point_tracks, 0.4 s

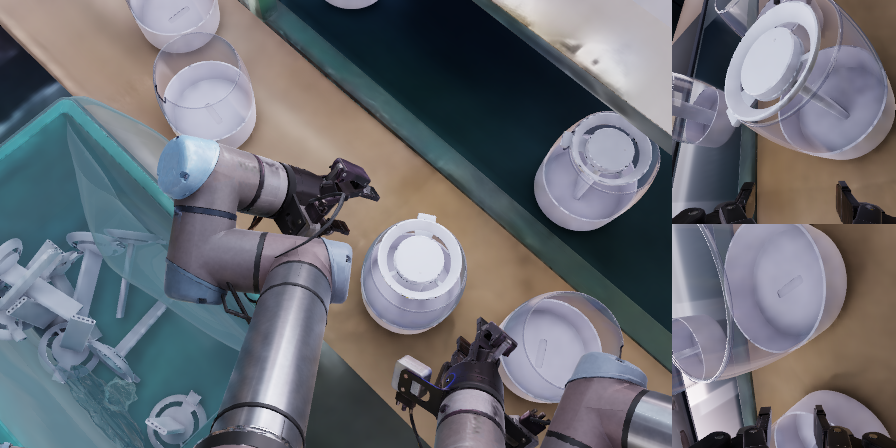R 195 159 924, 21 -38 90, -60 68 42, 36. L 33 -19 980, 69 15 70, -59 68 44, 68. Camera 1066, 0 -31 -95
0: (472.2, 387.3, 0.815)
1: (487.8, 324.0, 0.912)
2: (460.2, 348.3, 0.936)
10: (299.3, 196.5, 0.896)
11: (340.5, 230.7, 0.999)
12: (375.9, 190.7, 0.961)

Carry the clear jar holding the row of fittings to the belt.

0: (460.0, 383.2, 0.844)
1: (476.3, 322.3, 0.940)
2: (450.0, 345.8, 0.964)
10: (304.4, 210.3, 0.919)
11: (356.1, 229.4, 1.009)
12: (366.5, 217.7, 0.998)
